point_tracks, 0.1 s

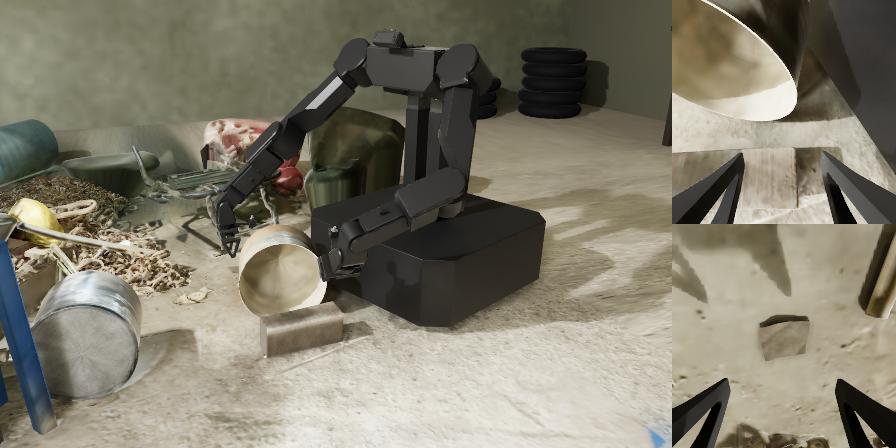R -375 97 2160, 10 95 30, 32 26 -91, 81. L -11 136 1680, -29 35 89, 93 -12 35, 59. Base. Camera 906, 0 -94 -34
0: (225.8, 219.2, 2.124)
1: (228.7, 247.0, 2.206)
2: (233.3, 255.4, 2.114)
10: (345.2, 260.0, 1.573)
11: (345.1, 270.9, 1.694)
12: (318.7, 275.2, 1.666)
base: (0.000, 0.000, 0.000)

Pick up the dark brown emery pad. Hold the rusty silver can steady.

0: (225.8, 220.1, 2.127)
1: (227.9, 247.4, 2.211)
2: (233.1, 256.4, 2.119)
10: (343.8, 259.7, 1.574)
11: (344.2, 269.8, 1.696)
12: (317.2, 273.6, 1.669)
